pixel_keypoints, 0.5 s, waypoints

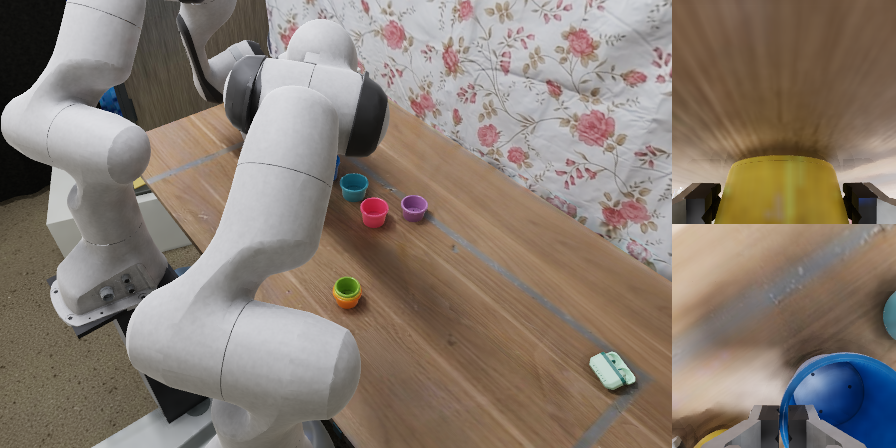R -31 -182 1294, -3 70 71, 8 71 -70, 5. L -113 -200 1355, 52 85 -5, 78 -44 45, 71. Camera 837, 0 -71 -70

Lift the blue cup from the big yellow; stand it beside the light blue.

R485324502485384499486390503 L432324500469374500442392502
